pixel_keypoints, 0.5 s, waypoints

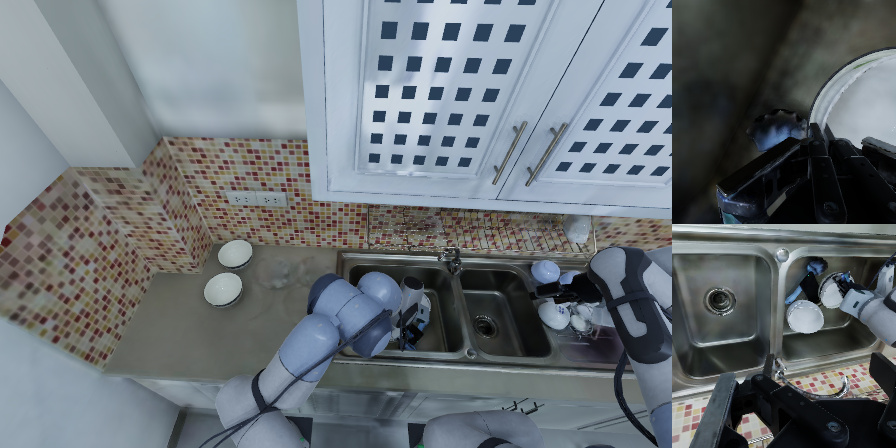R 590 215 855, -32 43 85, -95 -19 -26, 88. L 263 468 1260, -2 77 64, -44 -58 68, 5. Camera 1345, 0 -67 -74

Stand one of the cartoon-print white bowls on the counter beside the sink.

R747596500 L566625434561649437562653443
